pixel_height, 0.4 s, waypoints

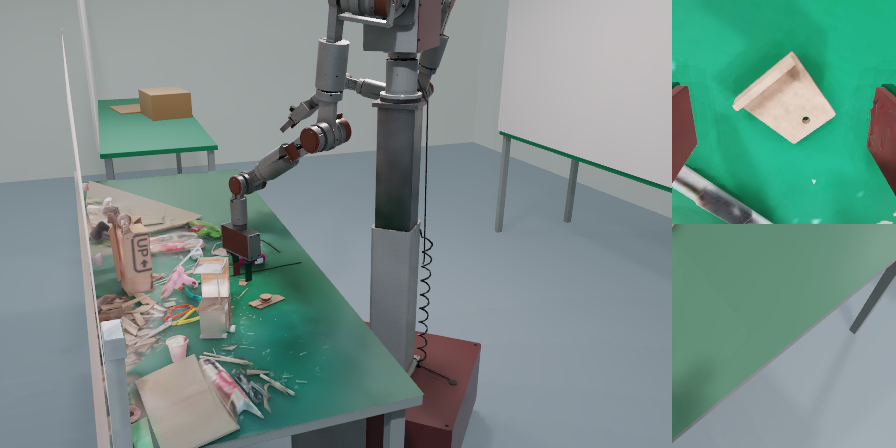R -204 525 2644, -69 68 26, 35 -1 94, 84. L -299 838 1826, 0 100 0, 68 0 -73, 57. Base. Camera 871, 0 34 94, 100 0 0

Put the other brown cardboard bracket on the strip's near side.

R288127346500500500500 L242276030499480500501 B500500500
